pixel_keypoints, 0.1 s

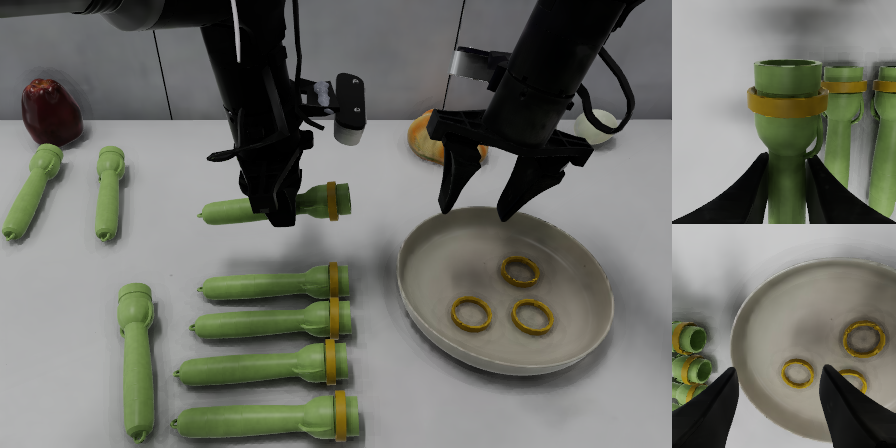R 132 -22 501, -24 75 62, 97 14 20, 52. L -51 -18 525, 10 70 71, 2 71 -70, 20. Camera 429, 1 -73 -68

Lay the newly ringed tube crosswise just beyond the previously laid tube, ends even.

R716321522635486531701491519 L439349540449508547450482526
